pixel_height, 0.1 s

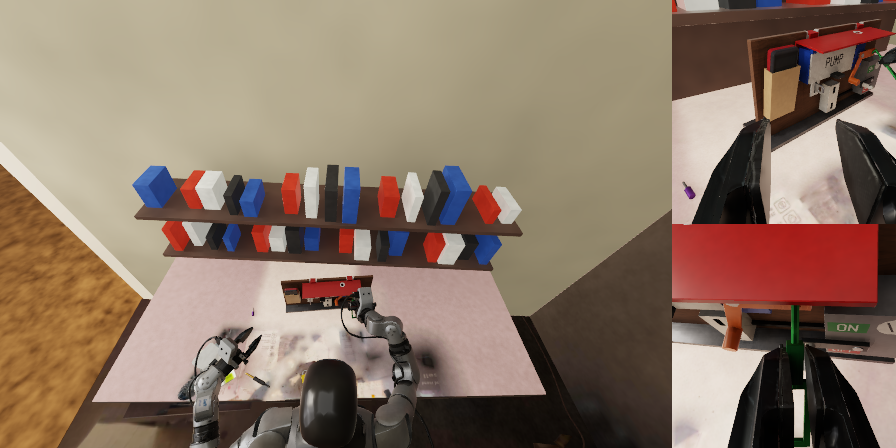R 94 897 456, -34 60 72, 94 22 25, 9. L -237 842 315, 56 4 83, 83 0 -56, 36. Camera 1021, 2 72 70, 100 -3 0

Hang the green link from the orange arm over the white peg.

R353303121510507492491 L255334179500500500501
